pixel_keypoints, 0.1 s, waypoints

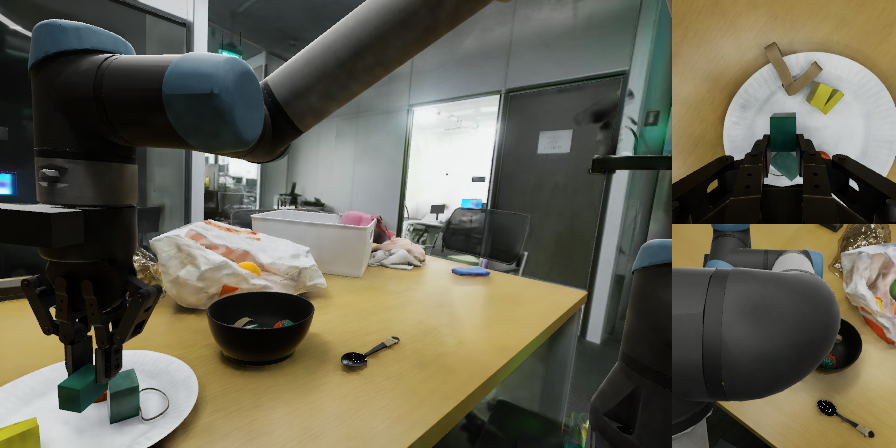R -240 134 325, -7 99 12, -99 -8 12, 22. Camera 276, 7 -99 -12

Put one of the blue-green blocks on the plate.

R255551502267728507249724498
